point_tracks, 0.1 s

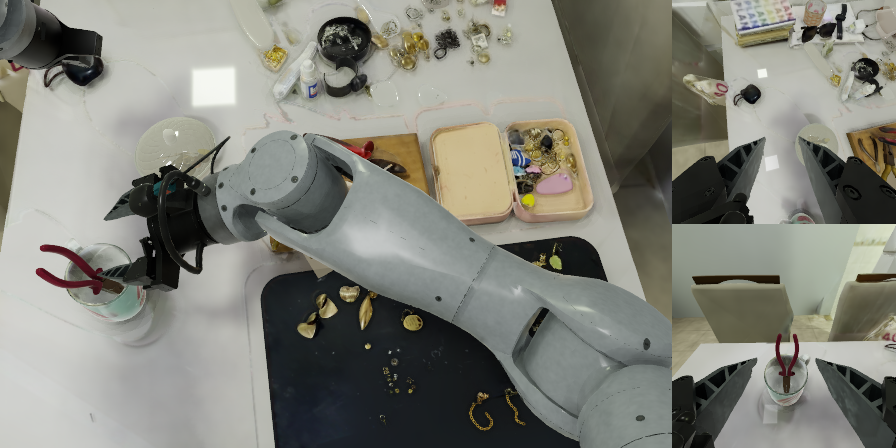R -257 23 733, -89 23 40, -4 -90 43, 68. L -328 -199 803, 5 1 100, 99 10 -5, 39. Camera 830, 0 -43 -90
0: (194.1, 219.6, 0.685)
1: (105.4, 280.8, 0.714)
2: (113.7, 210.2, 0.752)
10: (21.7, 35.8, 0.684)
11: (96.4, 66.7, 0.802)
12: (50.3, 62.5, 0.805)

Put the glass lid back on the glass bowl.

done
